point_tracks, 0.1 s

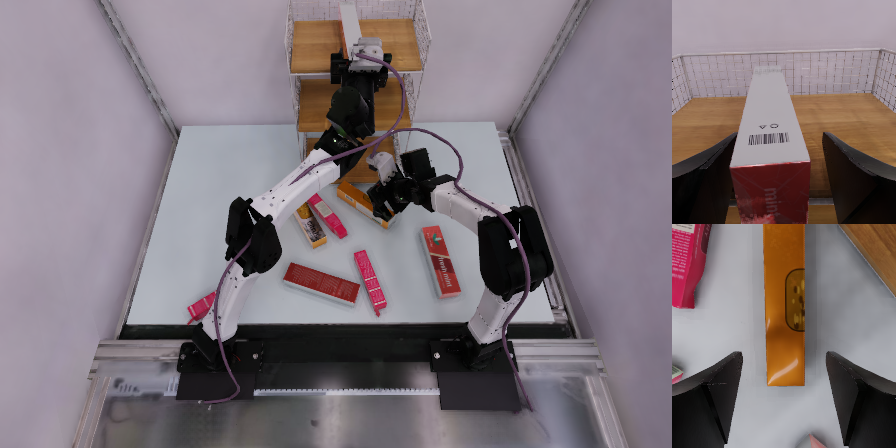R 132 -57 1028, -52 -1 85, 64 -67 38, 71. L 46 -369 795, -1 -99 13, 100 -1 2, 68. Camera 947, -2 -50 -86
0: (413.6, 201.9, 0.925)
1: (373.7, 214.4, 1.010)
2: (392.8, 193.3, 1.045)
10: (358.6, 105.5, 0.779)
11: (377.7, 52.7, 0.795)
12: (337.2, 52.8, 0.794)

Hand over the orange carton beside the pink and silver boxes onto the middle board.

0: (413.6, 202.0, 0.925)
1: (373.6, 214.4, 1.010)
2: (392.8, 193.3, 1.045)
10: (358.2, 104.2, 0.775)
11: (377.3, 50.7, 0.790)
12: (336.2, 51.3, 0.790)
